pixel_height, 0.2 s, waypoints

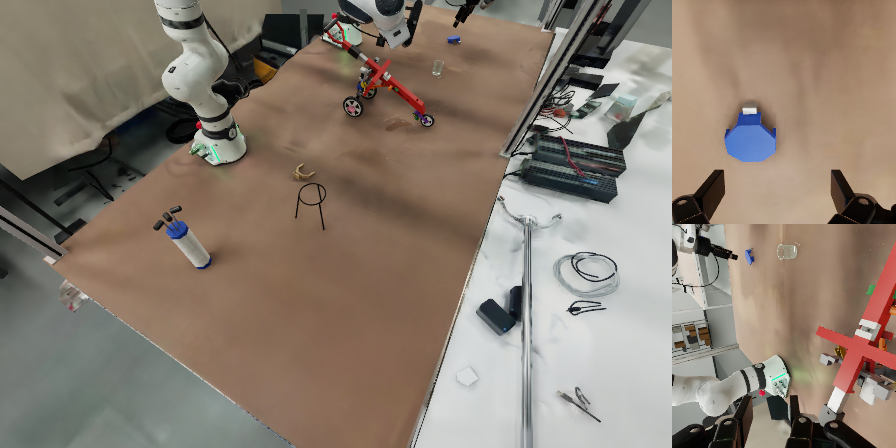R 161 484 1152, 11 53 84, -23 84 -50, 35. L 642 750 1802, -24 97 10, -65 -8 -76, 86. Camera 852, -1 82 57, 100 2 0

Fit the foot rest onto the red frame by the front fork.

R385028368501500499501 L460026084506503495499
